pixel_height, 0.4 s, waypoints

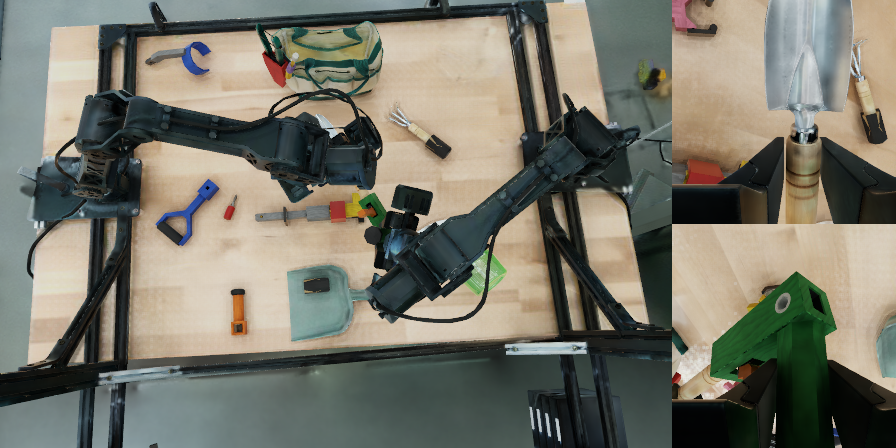R 75 834 165, -33 86 39, -23 32 -92, 25. L 7 841 308, 32 86 39, 79 -47 39, 17. Camera 986, 0 98 22, 100 1 0

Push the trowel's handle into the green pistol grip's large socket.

R381234152500500500475 L351173139500500500483
